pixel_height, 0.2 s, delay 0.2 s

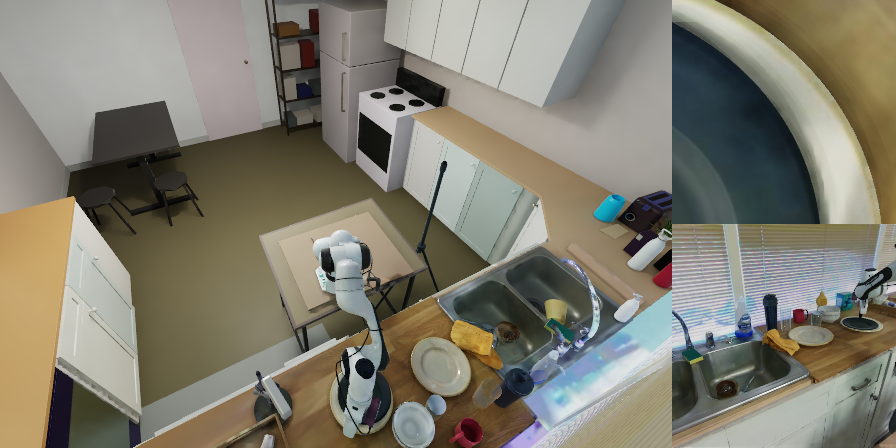R 66 1402 347, -10 96 -26, -36 -28 -89, 4. Camera 1436, 0 69 72, 100 0 0

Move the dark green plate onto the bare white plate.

R361419023501464501501
